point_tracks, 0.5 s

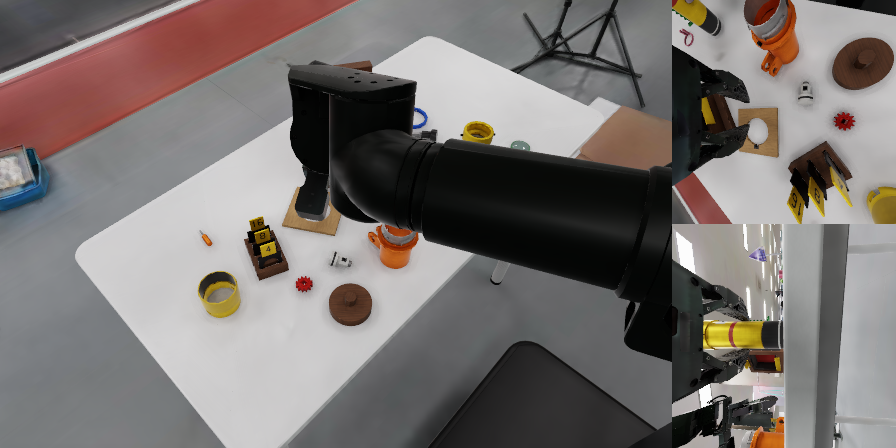R 289 -139 1021, -80 -45 39, -59 62 -51, 54. L -4 -47 986, 6 42 91, -97 -18 15, 45. Camera 789, 0 -63 -77
0: (524.2, 182.5, 0.974)
1: (478.2, 150.1, 1.040)
2: (462.7, 169.2, 1.002)
10: (329.9, 171.4, 0.877)
11: (319.1, 198.5, 0.991)
12: (349.4, 204.0, 0.982)

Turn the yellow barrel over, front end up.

0: (522.9, 184.0, 0.980)
1: (473.2, 156.6, 1.035)
2: (466.3, 165.0, 1.018)
10: (329.8, 171.5, 0.877)
11: (319.4, 198.6, 0.991)
12: (349.0, 203.9, 0.982)
